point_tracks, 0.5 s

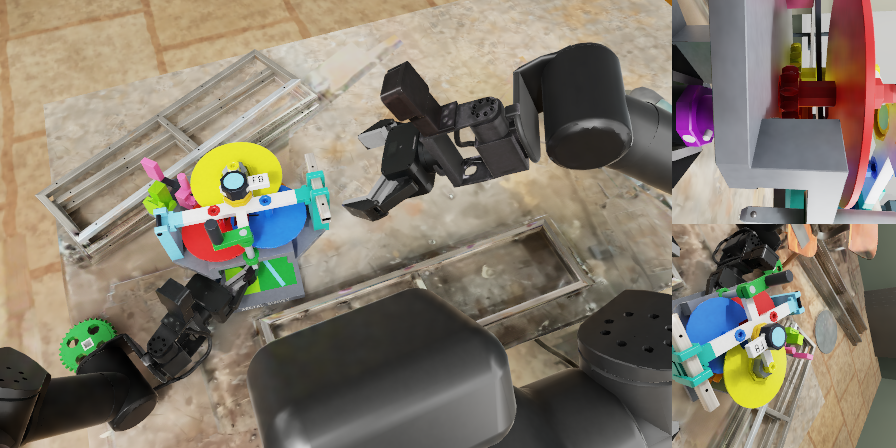R 16 -66 682, -80 16 58, 20 -84 50, 107. L -169 58 904, 52 -73 45, 86 44 -27, 42. Camera 877, 0 -52 -86
0: (426.2, 155.5, 0.613)
1: (338.5, 214.6, 0.650)
2: (355.6, 141.5, 0.714)
10: (201.8, 309.1, 0.851)
11: (257.4, 263.9, 0.896)
12: (230.1, 248.3, 0.913)

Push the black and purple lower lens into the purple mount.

0: (426.2, 155.4, 0.613)
1: (338.6, 214.5, 0.650)
2: (355.5, 141.6, 0.714)
10: (210.9, 296.3, 0.859)
11: (256.4, 246.9, 0.909)
12: (247.6, 242.0, 0.915)
